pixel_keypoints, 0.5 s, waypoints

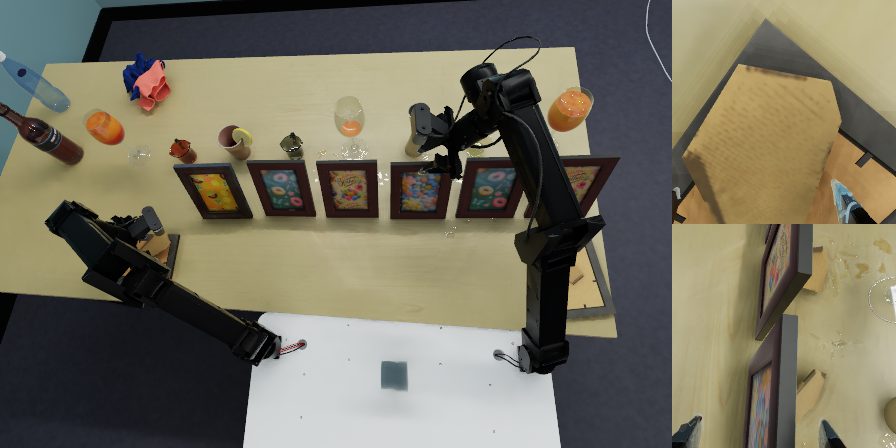R 186 -135 805, -57 35 74, 6 -88 47, 52. L -508 67 1024, 23 28 93, 56 74 -37, 77. Camera 943, -13 -33 -93

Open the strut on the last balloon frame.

R638351475588413480586375473 L280521505320556506307519503
